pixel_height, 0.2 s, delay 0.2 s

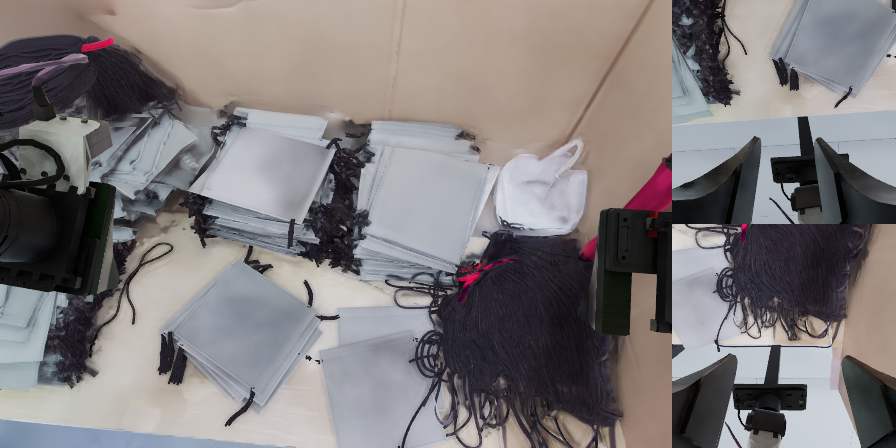R 285 388 145, 5 88 48, 100 0 -9, 87. L -257 408 194, 6 91 42, 99 1 -17, 43. Camera 705, 0 85 53, 100 0 0

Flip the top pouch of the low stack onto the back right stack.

L161271248507576525493
